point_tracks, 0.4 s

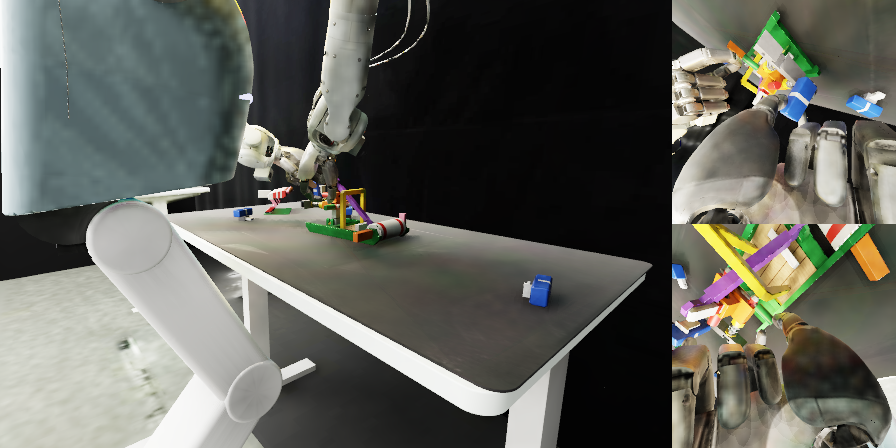R -28 -60 875, 31 78 55, 73 18 -66, 22, tips -36 -80 201, -31 -106 199, -18 -75 101, 2 -78 93, 20 -85 82. L -52 -113 1012, 52 82 -25, 63 -17 76, 26, tips -46 83 195, -45 118 196, -21 77 100, 0 79 94, 18 86 83. Camera 200, 0 -98 -19
0: (308.0, 157.9, 0.809)
1: (318.9, 198.9, 0.889)
2: (330.8, 201.2, 0.861)
3: (-0.036, -0.080, 0.201)
4: (-0.031, -0.106, 0.199)
5: (-0.018, -0.075, 0.101)
6: (0.002, -0.078, 0.093)
7: (0.020, -0.085, 0.082)
10: (297.8, 153.2, 1.042)
11: (323.4, 184.2, 1.029)
12: (312.8, 185.5, 0.994)
13: (-0.046, 0.083, 0.195)
14: (-0.045, 0.118, 0.196)
15: (-0.021, 0.077, 0.100)
16: (0.000, 0.079, 0.094)
17: (0.018, 0.086, 0.083)

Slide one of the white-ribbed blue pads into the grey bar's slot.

0: (307.9, 157.9, 0.809)
1: (318.5, 198.9, 0.890)
2: (331.1, 201.3, 0.861)
3: (-0.036, -0.081, 0.200)
4: (-0.031, -0.105, 0.199)
6: (0.002, -0.078, 0.094)
10: (297.9, 155.5, 1.043)
11: (320.7, 186.9, 1.020)
12: (316.0, 187.5, 1.005)
